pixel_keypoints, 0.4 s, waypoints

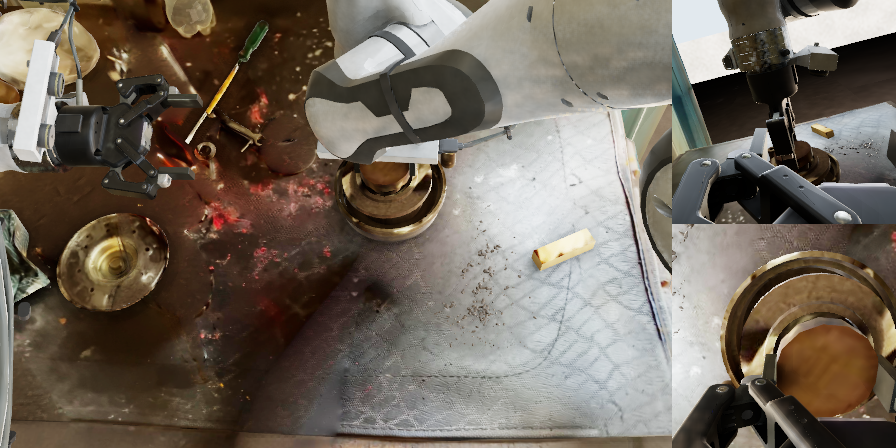R 67 -77 927, 11 51 85, -98 -7 17, 70. L -165 -104 819, 99 2 -13, -5 96 -27, 89. Camera 852, -10 -50 -86

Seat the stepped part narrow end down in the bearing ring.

R546338512567429512532414510 L268369499358434500367308499
